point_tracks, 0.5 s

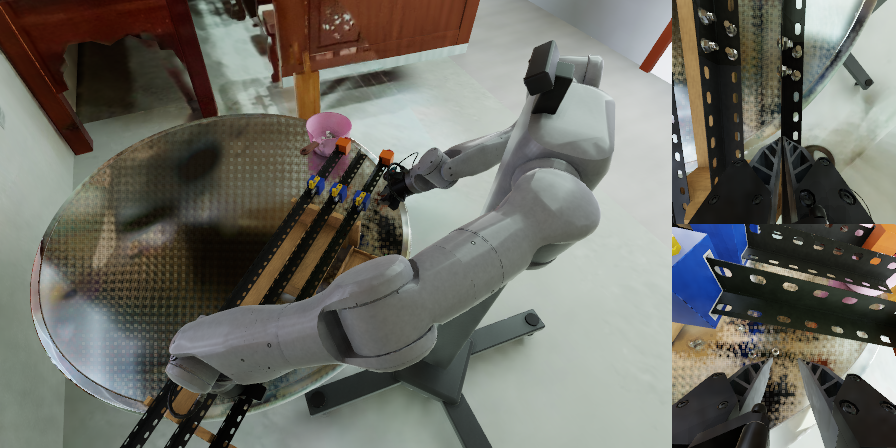R 143 -84 1205, -52 24 82, 33 -83 45, 30. L -195 351 790, 3 58 81, 91 31 -26, 2. Camera 940, 0 -62 -78
0: (406.5, 185.5, 1.106)
1: (379.0, 204.0, 1.194)
2: (383.4, 191.3, 1.216)
10: (226.7, 378.4, 0.693)
11: (246.6, 395.3, 0.787)
12: (237.6, 390.8, 0.793)

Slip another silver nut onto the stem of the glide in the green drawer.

0: (403.8, 185.2, 1.111)
1: (377.5, 205.5, 1.196)
2: (381.9, 195.5, 1.220)
10: (226.8, 378.5, 0.693)
11: (246.2, 395.3, 0.787)
12: (238.0, 391.2, 0.793)
